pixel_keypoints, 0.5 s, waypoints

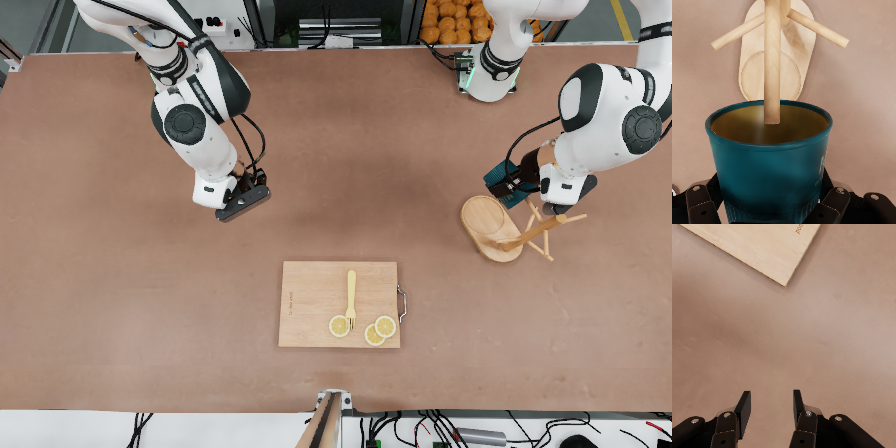R -220 -61 933, 9 30 95, -86 50 -8, 42. L 406 -105 890, -15 11 98, -79 58 -19, 78. Camera 1050, -3 -34 -94

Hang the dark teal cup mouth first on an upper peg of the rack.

R398435500424457500405472500 L711443497667468502684447493
